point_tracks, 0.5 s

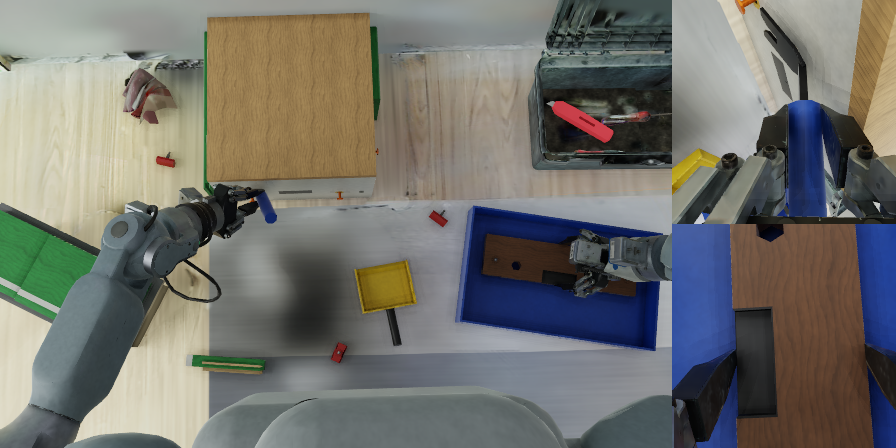R 435 79 1310, -42 10 90, 15 -97 18, 80. L -137 -49 1202, 51 -27 82, 14 -91 -38, 20. Camera 1330, 0 -18 -98
0: (607.1, 261.7, 1.201)
1: (556.5, 290.0, 1.301)
2: (561.1, 239.6, 1.318)
10: (215.4, 213.9, 1.104)
11: (260.4, 186.4, 1.194)
12: (258.3, 207.1, 1.209)

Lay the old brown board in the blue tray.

0: (607.4, 263.5, 1.205)
1: (558.0, 281.5, 1.308)
2: (560.8, 251.8, 1.319)
10: (215.5, 213.9, 1.104)
11: (259.8, 191.7, 1.198)
12: (258.8, 202.1, 1.206)
